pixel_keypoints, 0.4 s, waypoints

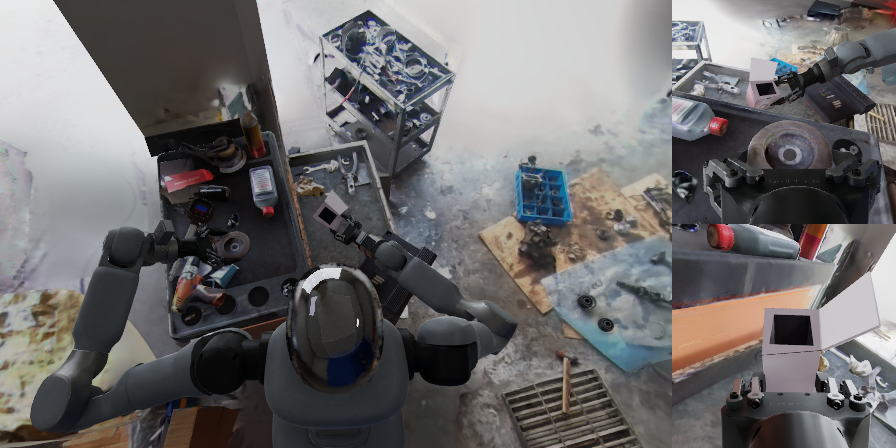R -7 -10 1432, -60 -40 69, 59 -81 4, 54. L -298 65 1153, 72 1 70, 45 75 -48, 98. Camera 1198, -1 -46 -89

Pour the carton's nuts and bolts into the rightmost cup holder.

R519517531493510529503494538 L361534499406553502395513497
